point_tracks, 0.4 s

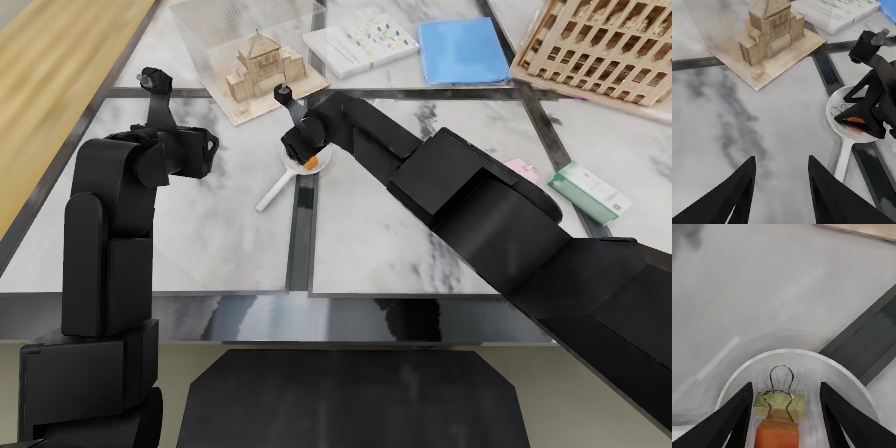R -81 -168 661, -42 9 90, 66 -66 37, 52. L -225 -138 502, 15 -42 90, 98 15 -10, 41. Base. Camera 515, -1 -50 -86
0: (319.8, 127.2, 0.552)
1: (288.0, 157.2, 0.647)
2: (310.8, 139.0, 0.674)
10: (151.8, 157.1, 0.394)
11: (219.3, 143.9, 0.499)
12: (185.2, 139.4, 0.505)
base: (0.000, 0.000, 0.000)

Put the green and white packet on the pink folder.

0: (336.2, 100.0, 0.492)
1: (297.1, 136.2, 0.587)
2: (323.5, 115.2, 0.614)
10: (151.7, 157.1, 0.394)
11: (219.6, 144.0, 0.499)
12: (185.0, 139.3, 0.505)
base: (0.000, 0.000, 0.001)
